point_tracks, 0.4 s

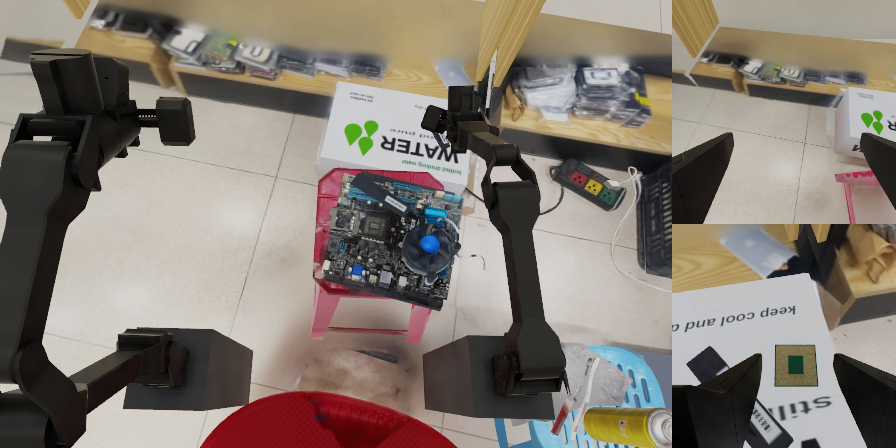R 328 -260 1188, 26 -29 92, 92 36 -14, 49. L -288 -173 664, 0 -49 87, 100 2 2, 86. Camera 840, 1 -35 -94
0: (459.3, 130.2, 1.078)
1: (447.0, 121.6, 1.193)
2: (472.0, 130.2, 1.183)
10: (105.8, 132.8, 0.559)
11: (177.7, 108.3, 0.665)
12: (105.8, 106.5, 0.663)

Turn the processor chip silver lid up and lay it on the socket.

0: (458.4, 132.6, 1.099)
1: (446.3, 124.0, 1.214)
2: (470.9, 132.4, 1.205)
10: (105.6, 132.8, 0.559)
11: (177.7, 108.4, 0.665)
12: (105.8, 106.5, 0.663)
